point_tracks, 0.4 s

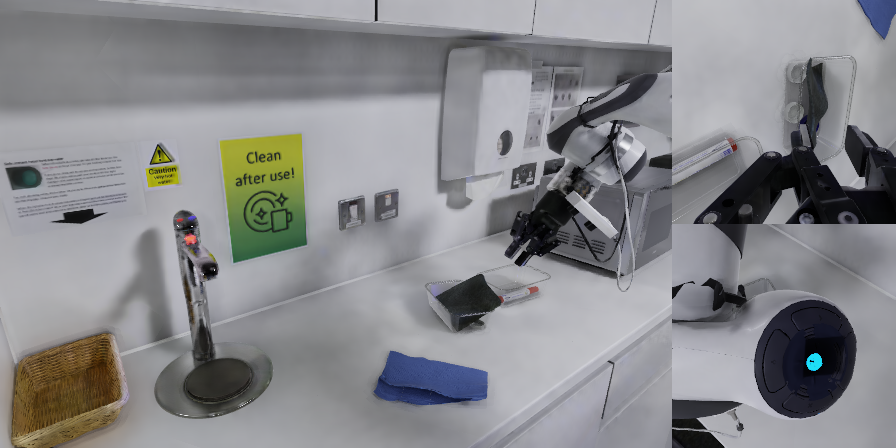R 410 76 943, -58 80 16, -79 -49 -37, 33. Camera 533, -2 -95 -31
0: (550.4, 215.2, 0.924)
1: (522.9, 262.8, 0.953)
2: (508.3, 252.0, 0.934)

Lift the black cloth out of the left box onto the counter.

0: (537.5, 221.9, 0.961)
1: (509.8, 267.2, 0.984)
2: (495.8, 255.4, 0.966)
